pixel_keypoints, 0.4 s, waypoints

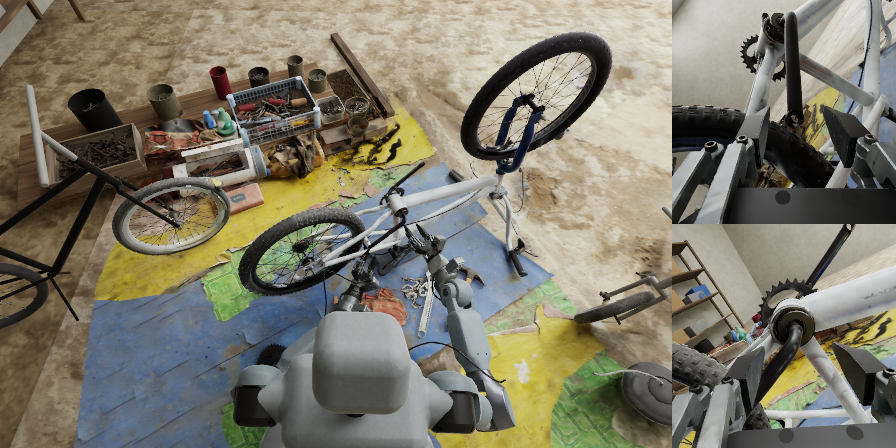R 283 10 1393, -41 -75 52, 84 -9 54, 61. L 134 115 1411, 41 -81 43, 56 59 58, 46. Camera 1635, 0 -52 -85

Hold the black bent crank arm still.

R584524521561488523575486517 L530567517545532513539520518
